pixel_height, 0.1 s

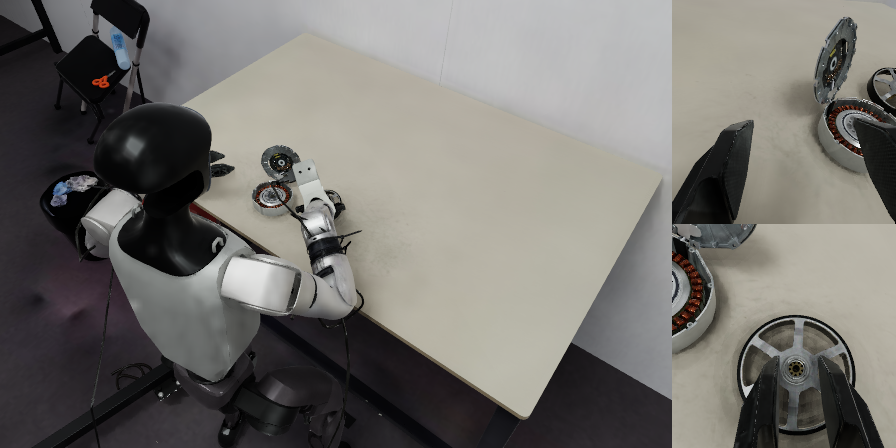R -38 833 832, 1 54 84, 94 -29 17, 25. L -259 785 911, 86 26 44, 49 -16 -86, 61. Camera 877, -1 74 68, 100 1 0

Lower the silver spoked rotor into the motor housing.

R322203040498500500501 L225162092500500500499
